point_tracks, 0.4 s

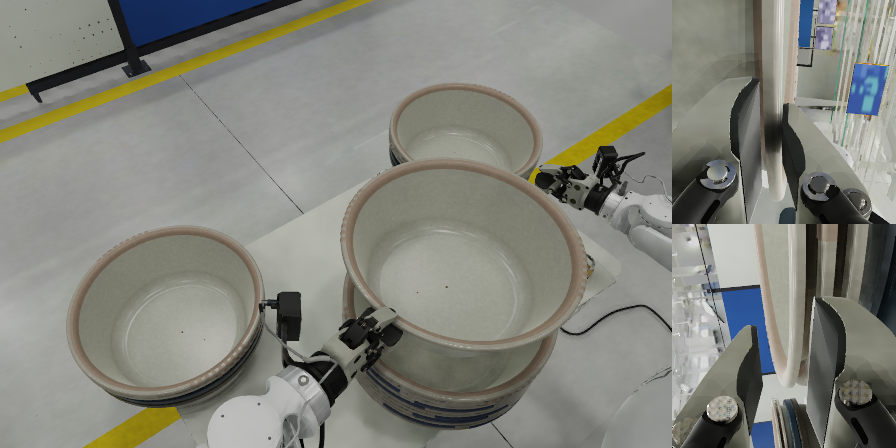R 455 -113 1169, -69 -47 54, 9 69 72, 20. L 69 124 707, 68 -48 55, 9 -70 -71, 8. Camera 1043, 0 -62 -78
0: (595.4, 196.9, 1.104)
1: (544.8, 165.6, 1.155)
2: (541.3, 179.4, 1.183)
10: (325.8, 374.8, 0.641)
11: (389.8, 310.8, 0.697)
12: (386.5, 323.0, 0.717)

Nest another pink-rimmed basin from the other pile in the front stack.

0: (589.3, 197.0, 1.107)
1: (540.0, 165.0, 1.160)
2: (536.9, 178.8, 1.189)
10: (326.8, 372.6, 0.640)
11: (391.2, 310.6, 0.697)
12: (388.9, 319.1, 0.712)
